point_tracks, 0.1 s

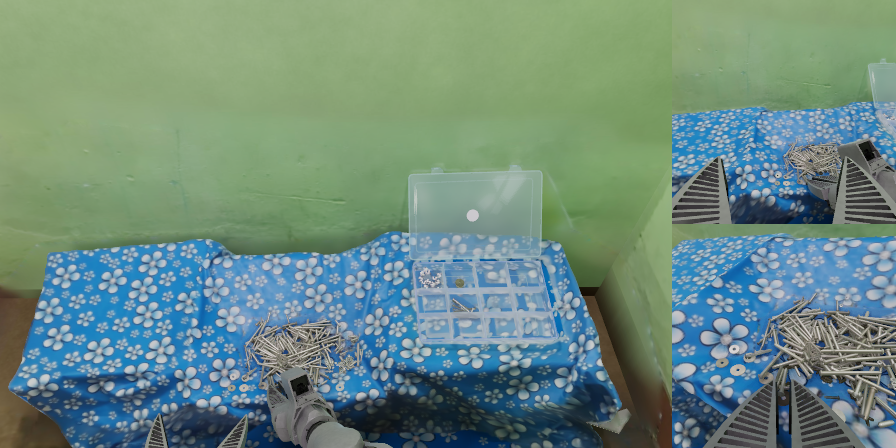R -120 338 1151, -40 -6 92, 88 -29 37, 12. L -204 303 856, 1 -42 91, 100 1 -1, 119. Camera 1098, -2 -66 -75
0: (297.0, 409.8, 1.041)
1: (270.1, 391.9, 1.145)
2: (284.6, 385.7, 1.157)
10: (181.6, 490.1, 0.747)
11: (247.7, 423.8, 0.855)
12: (156.6, 422.7, 0.856)

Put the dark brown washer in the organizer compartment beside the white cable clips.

0: (297.2, 411.2, 1.040)
1: (271.9, 392.9, 1.146)
2: (283.6, 387.9, 1.155)
